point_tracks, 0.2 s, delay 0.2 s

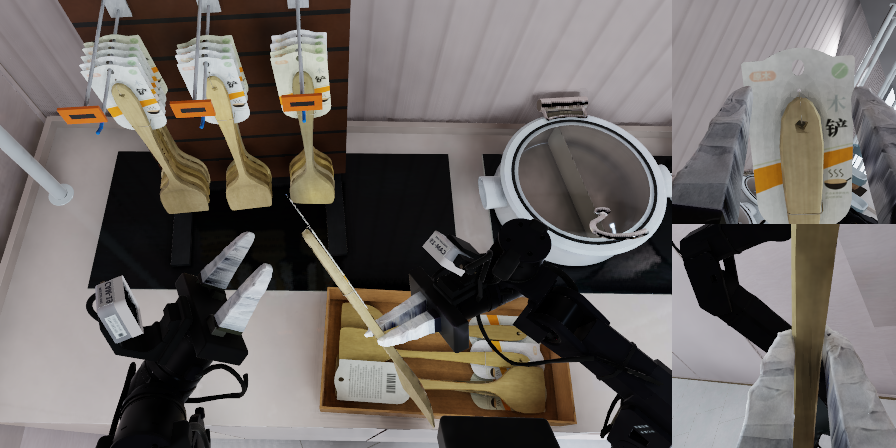R 57 128 606, -91 35 -21, -37 -51 78, 17. L -79 32 478, 58 -78 -22, 42 52 -74, 49. Camera 1042, 0 -42 -91
0: (470.0, 293.6, 0.631)
1: (390.4, 342.1, 0.592)
2: (376.8, 321.2, 0.621)
10: (185.8, 350.8, 0.504)
11: (263.0, 279.9, 0.452)
12: (241.2, 237.8, 0.503)

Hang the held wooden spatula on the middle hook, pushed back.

0: (469.5, 293.1, 0.624)
1: (387.4, 338.2, 0.587)
2: (379.3, 326.6, 0.602)
10: (205.3, 358.4, 0.499)
11: (291.2, 291.6, 0.449)
12: (267.1, 246.8, 0.501)
